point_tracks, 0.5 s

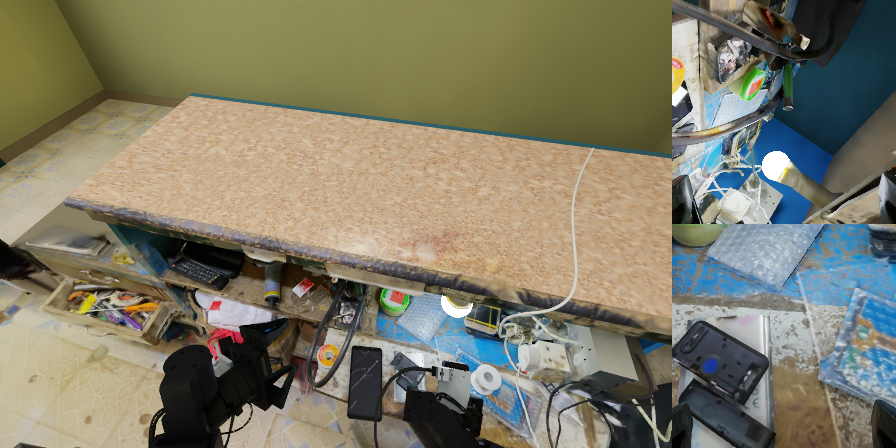R 202 333 627, 13 -10 99, 99 11 -12, 88. L -90 222 565, 59 -28 76, -14 -96 -24, 92. Camera 733, 0 -67 -74
0: (449.8, 435.9, 0.509)
1: (409.2, 385.3, 0.634)
2: (464.1, 394.7, 0.621)
10: (229.9, 392.5, 0.474)
11: (280.2, 319.3, 0.551)
12: (291.5, 372.8, 0.578)

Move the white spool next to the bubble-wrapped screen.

0: (488.7, 448.4, 0.497)
1: (438.7, 393.8, 0.621)
2: (495.7, 403.0, 0.609)
10: (230.1, 392.6, 0.474)
11: (280.3, 319.3, 0.551)
12: (291.7, 373.0, 0.578)
